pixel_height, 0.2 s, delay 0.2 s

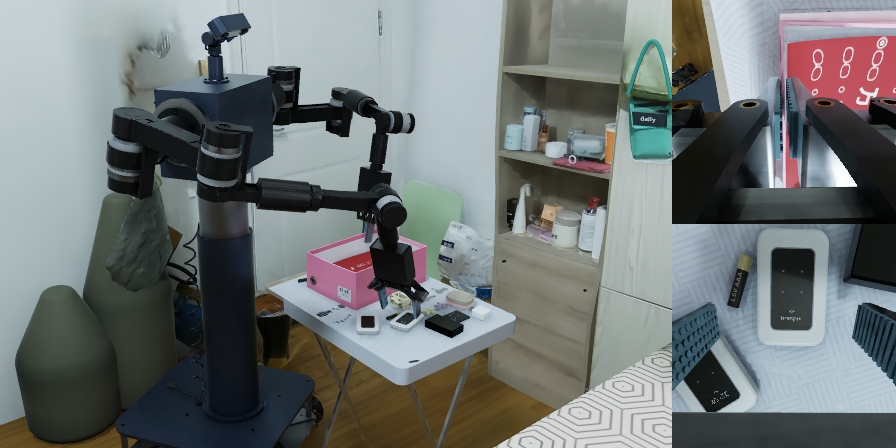R 163 824 1620, 18 95 25, 83 -1 -56, 84. L 93 776 2012, -12 99 -11, 67 0 -74, 3. Camera 869, 0 34 94, 100 0 0

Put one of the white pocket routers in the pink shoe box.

R402319026500500501491 L367237093500500500497
